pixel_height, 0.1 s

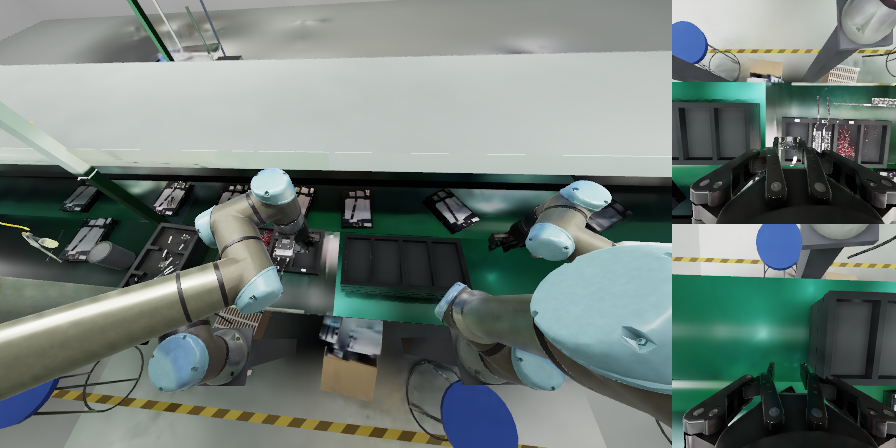R 546 707 282, 0 100 0, -100 0 7, 45. L -136 612 259, 1 100 0, -100 1 8, 33. Camera 916, -4 87 49, 100 5 0

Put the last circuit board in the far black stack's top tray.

R498248209500500500499 L278242303500506500467
